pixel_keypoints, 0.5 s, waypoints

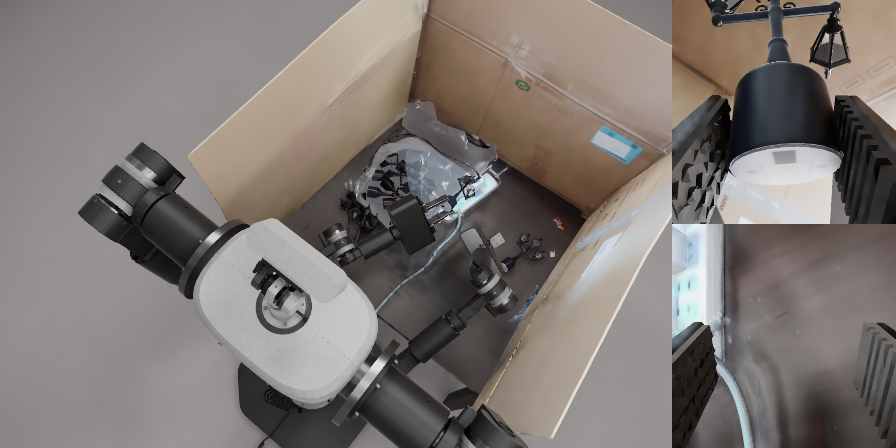R 385 42 1532, 25 -25 94, 51 85 9, 50. L 280 -47 1487, 88 -48 4, -40 -77 -50, 34. Camera 1559, 0 -34 -94

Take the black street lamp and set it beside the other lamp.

R648496447626452441634482455 L568505499607467504610477493
